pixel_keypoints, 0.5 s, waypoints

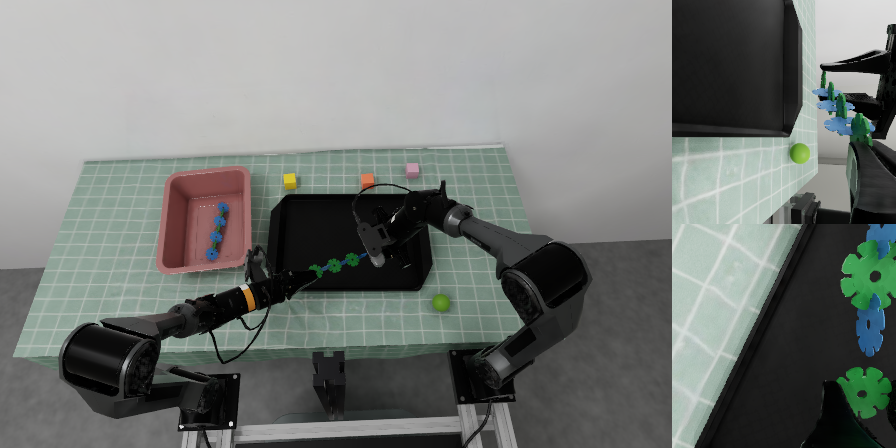R 98 59 911, -31 43 85, -42 -86 28, 32. L -58 114 837, 84 -25 48, 32 -48 -82, 1. Camera 932, -1 -49 -87

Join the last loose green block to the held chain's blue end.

R561504499544551498535526497 L422606500475576503472580497
